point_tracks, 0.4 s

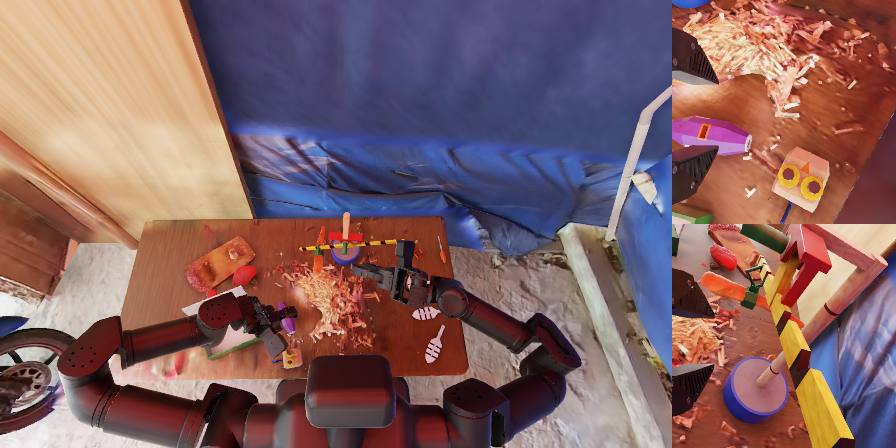R 76 143 1143, -61 -13 78, 78 3 62, 45. L -161 315 1130, 31 24 92, -76 64 9, 59. Camera 1268, -1 -44 -90
0: (385.5, 276.2, 1.049)
1: (351.7, 267.8, 1.123)
2: (366.3, 266.9, 1.163)
10: (268.4, 321.3, 1.019)
11: (277.6, 328.1, 1.133)
12: (295.7, 313.2, 1.126)

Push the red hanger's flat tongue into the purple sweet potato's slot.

0: (404.4, 270.2, 1.046)
1: (369.0, 266.0, 1.120)
2: (383.4, 262.3, 1.160)
10: (272.3, 321.7, 1.027)
11: (277.2, 328.2, 1.142)
12: (296.7, 314.4, 1.139)
